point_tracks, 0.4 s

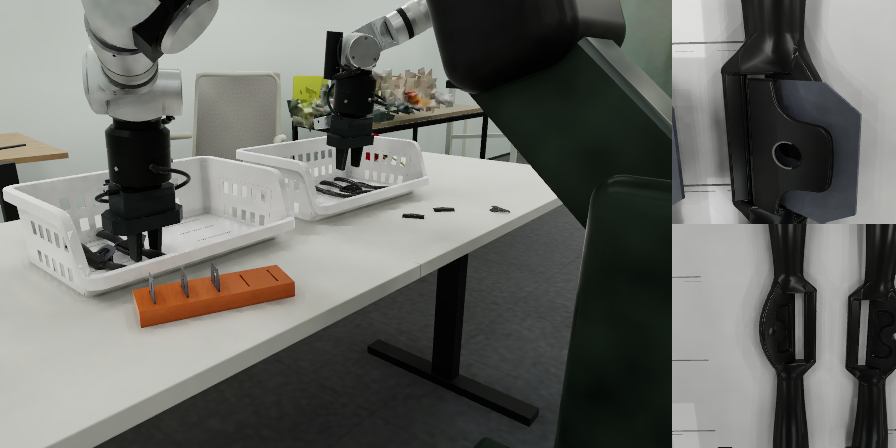R 29 -136 1171, -8 93 37, 69 -21 69, 37. L -297 40 819, -7 93 37, 67 -23 70, 21. Camera 307, 0 -95 -30
0: (353.9, 109.4, 1.127)
1: (340.2, 165.2, 1.151)
2: (357.5, 161.7, 1.191)
10: (141.4, 175.6, 0.775)
11: (158.4, 246.0, 0.833)
12: (133.9, 252.8, 0.804)

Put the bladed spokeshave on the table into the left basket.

0: (353.9, 109.3, 1.127)
1: (340.1, 165.1, 1.151)
2: (357.6, 161.7, 1.191)
10: (141.7, 179.9, 0.777)
11: (152.6, 251.6, 0.828)
12: (140.7, 255.0, 0.814)
